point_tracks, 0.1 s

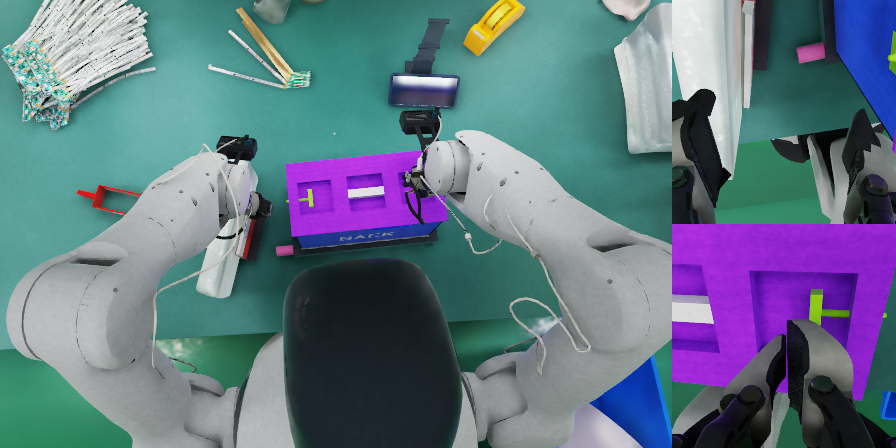R 157 -80 1052, -15 2 99, 99 -8 15, 0. L -169 -29 1064, 6 10 99, 99 9 -7, 71. Camera 1279, 0 -16 -99
0: (437.8, 176.2, 0.934)
1: (412.0, 183.2, 1.051)
2: (421.9, 182.5, 1.054)
10: (234.9, 200.3, 0.945)
11: (272.8, 211.0, 1.061)
12: (227.4, 207.0, 1.067)

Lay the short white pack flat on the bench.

0: (437.7, 176.3, 0.934)
1: (412.0, 183.3, 1.051)
2: (421.9, 182.6, 1.054)
10: (221.6, 205.1, 0.960)
11: (260.2, 218.0, 1.076)
12: (213.2, 211.6, 1.082)
